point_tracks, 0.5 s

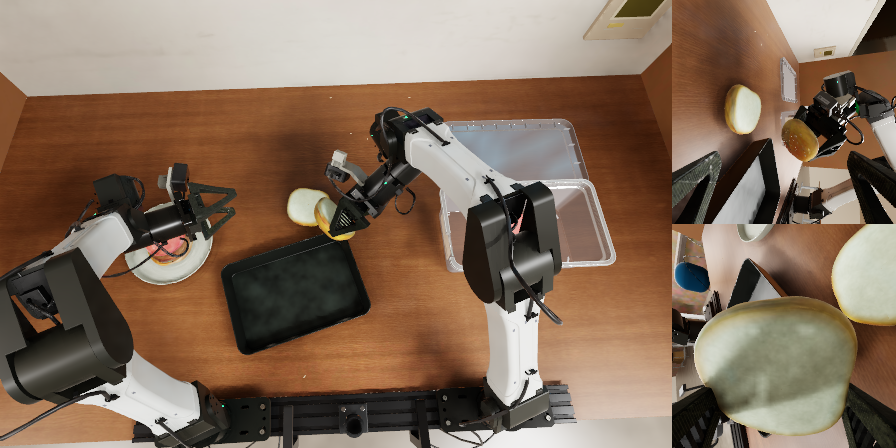R 10 -2 729, -67 61 43, 30 -31 90, 78. L -201 -38 720, 87 -33 36, 25 -32 -91, 92. Camera 789, -1 -37 -93
0: (386.6, 182.1, 0.677)
1: (333.2, 231.6, 0.685)
2: (348.0, 215.7, 0.773)
10: (163.3, 224.9, 0.677)
11: (229.2, 192.1, 0.669)
12: (229.4, 214.3, 0.771)

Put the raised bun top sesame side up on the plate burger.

0: (361.5, 182.3, 0.703)
1: (295.6, 201.1, 0.661)
2: (306.0, 210.6, 0.757)
10: (185.6, 224.3, 0.686)
11: (243.4, 189.8, 0.648)
12: (255.1, 211.8, 0.755)
